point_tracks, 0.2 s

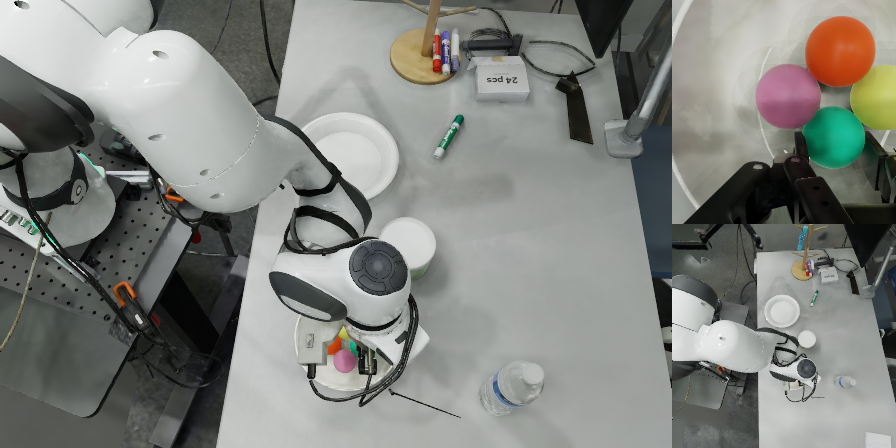R 51 207 957, 0 45 89, 3 -89 45, 39. Camera 985, 0 -45 -89
0: (369.3, 324.1, 0.851)
1: (365.5, 361.7, 0.944)
2: (365.9, 328.1, 0.971)

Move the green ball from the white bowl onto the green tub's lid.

0: (368.8, 318.3, 0.830)
1: (365.1, 345.9, 0.932)
2: (365.3, 334.1, 0.941)
